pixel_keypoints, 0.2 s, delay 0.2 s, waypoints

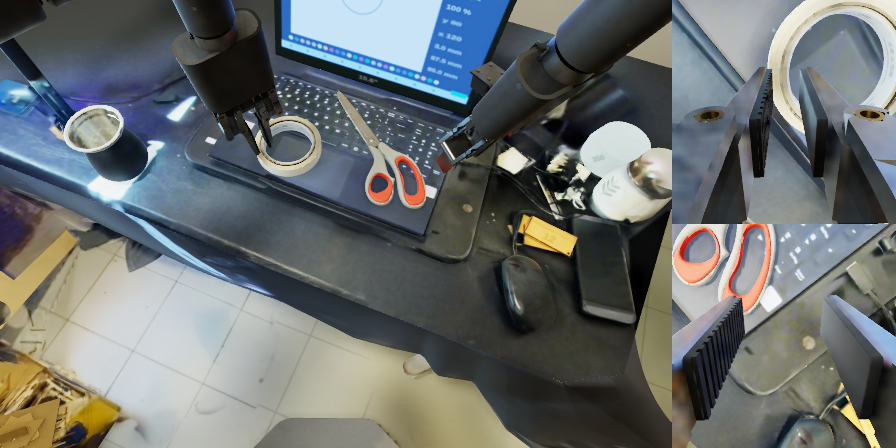R 160 -89 493, -12 21 97, 87 -45 20, 42. L -111 -121 562, 4 34 94, 85 -50 15, 15. Camera 546, 0 -41 -91

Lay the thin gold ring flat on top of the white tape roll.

R677325501603411500644379502 L401288492436363494412383493
